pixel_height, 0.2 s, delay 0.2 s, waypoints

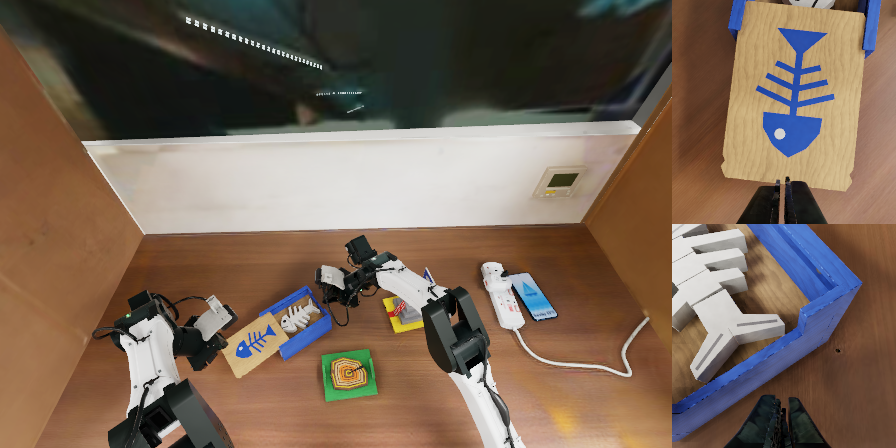R -49 826 492, -71 70 -1, -2 -1 100, 0. L -287 730 320, 37 87 34, 68 0 -74, 0. Camera 882, -2 72 69, 100 3 0

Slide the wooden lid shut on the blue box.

R327301053499501499500 L211361110504506504500
